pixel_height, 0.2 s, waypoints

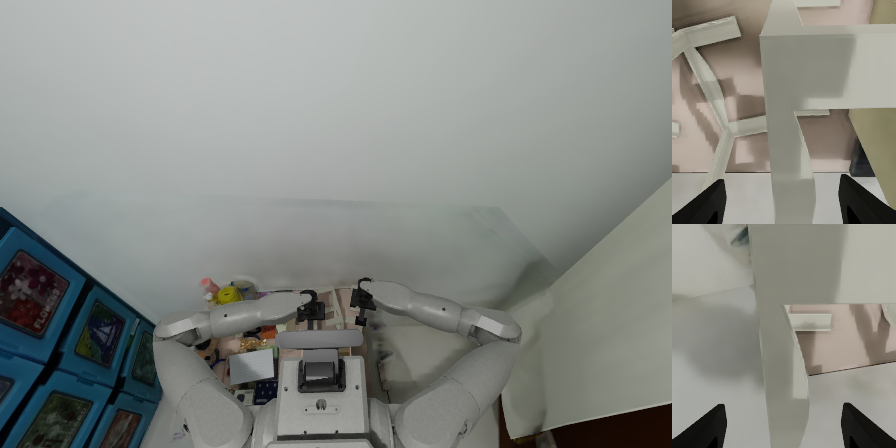R 88 1158 535, 3 99 17, -98 0 21, 59. L -127 1166 490, -1 99 16, -100 -1 -3, 59. Camera 1386, -2 76 65, 100 3 0

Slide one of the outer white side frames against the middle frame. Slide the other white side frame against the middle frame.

R364306218500500499499 L313315216501499500499
